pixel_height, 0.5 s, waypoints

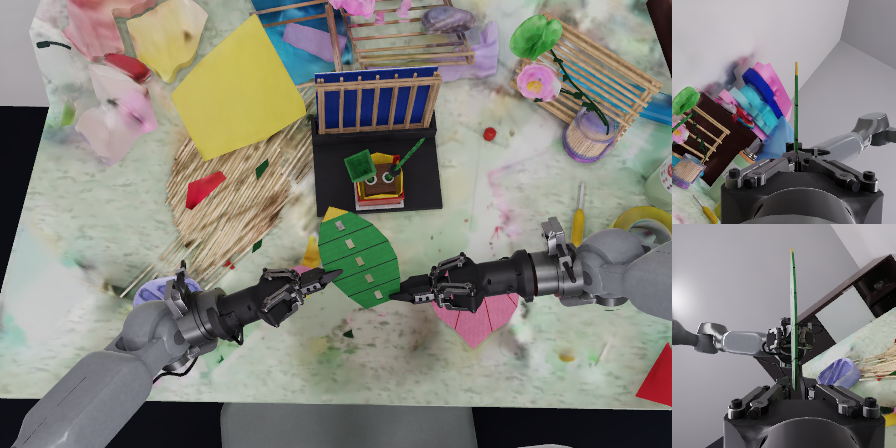R 85 1095 222, -99 10 -13, -4 60 80, 14. L 2 1059 245, 91 -29 29, 6 -60 -80, 2. Camera 1326, 0 96 28, 100 0 0

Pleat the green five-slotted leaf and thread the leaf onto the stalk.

R391294230501500499486 L337271267500500500498
